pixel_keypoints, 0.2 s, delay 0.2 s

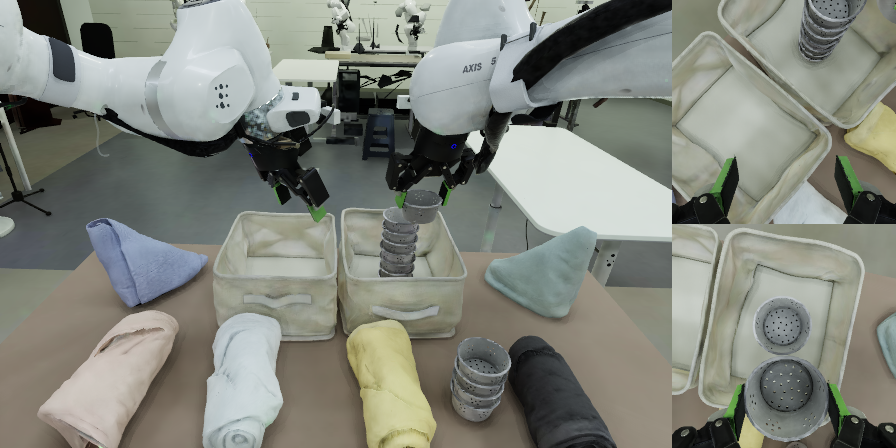R 148 -42 734, -9 67 74, 98 -9 20, 75. L -56 -27 716, 29 67 69, 69 36 -64, 86. Camera 562, 2 -88 -48

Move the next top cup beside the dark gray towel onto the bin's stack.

R597373521565456525593452513 L441396500489494498448461502
